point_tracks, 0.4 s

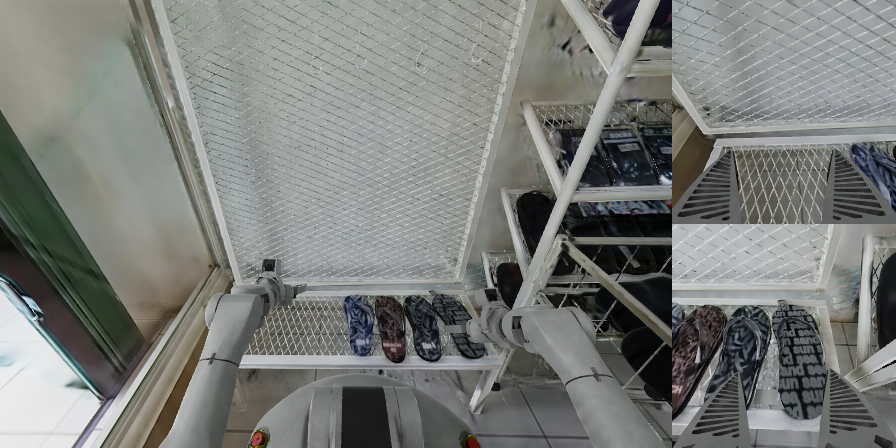R 398 320 837, 1 36 93, 100 -6 1, 108. L -164 205 885, 5 12 99, 100 1 -5, 119. Base. Camera 814, -4 -86 -51
0: (484.5, 327.5, 0.725)
1: (444.5, 329.2, 0.836)
2: (485.6, 326.4, 0.838)
10: (276.1, 291.3, 0.766)
11: (307.0, 287.0, 0.881)
12: (264.8, 286.3, 0.888)
base: (0.000, 0.000, 0.000)

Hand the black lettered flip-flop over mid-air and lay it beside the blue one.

0: (497.1, 337.6, 0.720)
1: (455.5, 341.3, 0.827)
2: (496.7, 337.9, 0.830)
